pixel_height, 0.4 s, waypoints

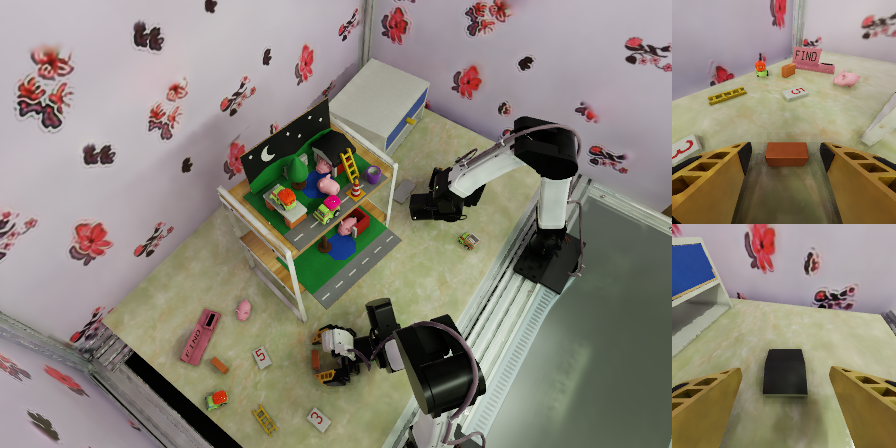R 340 961 735, 33 38 86, 93 0 -36, 85. L -42 997 248, -94 34 -9, -9 0 100, 71. Camera 1024, 0 86 52, 100 0 0

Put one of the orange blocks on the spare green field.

R459177063500500500501 L318358029500500500460
